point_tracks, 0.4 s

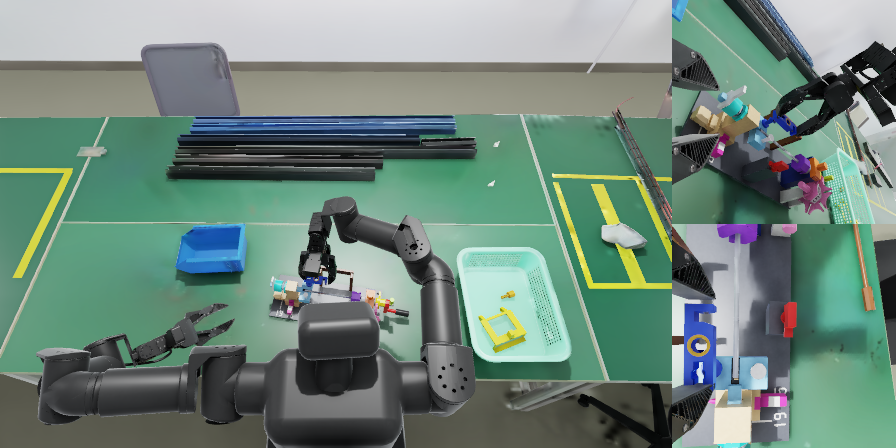R -68 187 1353, -4 73 69, -99 -13 9, 76. L -327 272 1219, 76 -30 57, 44 89 -13, 42. Camera 1384, -1 -54 -84
0: (315.8, 255.9, 1.271)
1: (329.9, 281.9, 1.349)
2: (301.8, 277.8, 1.357)
10: (189.1, 331.9, 1.150)
11: (231.9, 323.5, 1.215)
12: (223.5, 304.7, 1.223)

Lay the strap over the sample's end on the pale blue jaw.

0: (315.6, 256.3, 1.271)
1: (323.1, 281.8, 1.350)
2: (307.0, 279.3, 1.355)
10: (180.4, 338.9, 1.139)
11: (224.1, 333.5, 1.205)
12: (215.4, 315.7, 1.230)
